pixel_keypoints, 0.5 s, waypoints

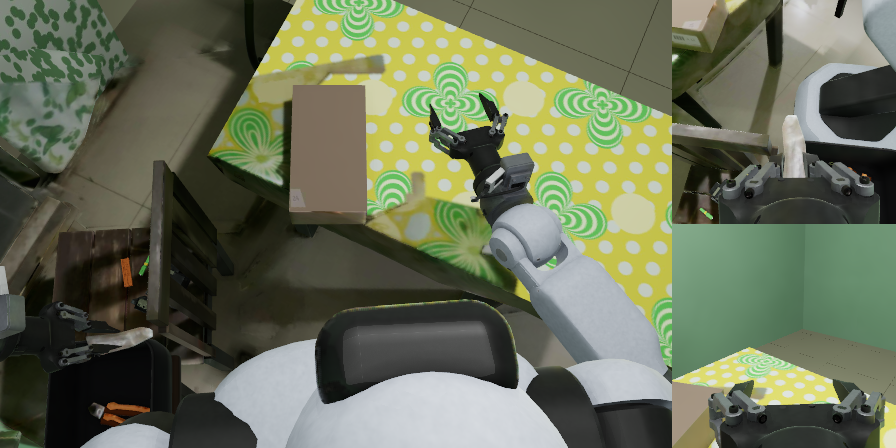R 208 -214 1020, -23 -81 55, 97 -22 7, 89. L -333 173 882, 47 20 86, 21 92 -33, 22. Camera 1736, 0 -32 -95

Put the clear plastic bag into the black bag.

R643393500587327500649306500 L194736508263743516262723507
